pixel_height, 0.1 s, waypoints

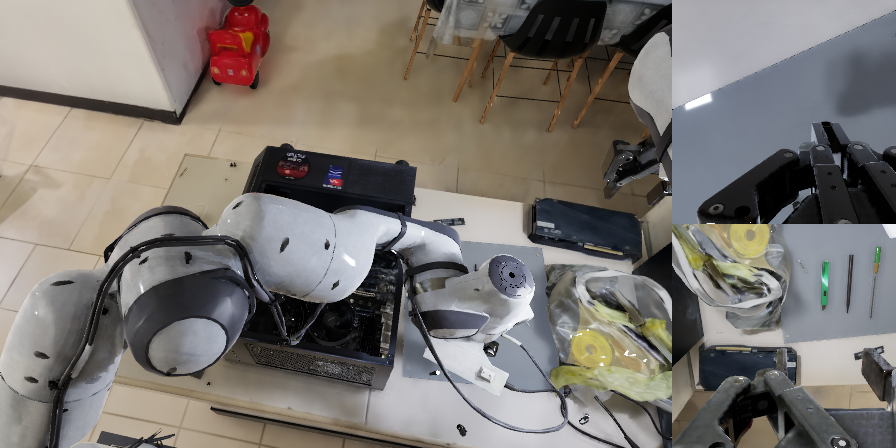R 446 550 388, 0 100 0, -98 0 19, 59. L 246 912 262, -1 100 0, -88 0 47, 9. Camera 966, 0 85 52, 100 0 0

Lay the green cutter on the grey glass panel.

R630195415500500500501 L452351022500500500491
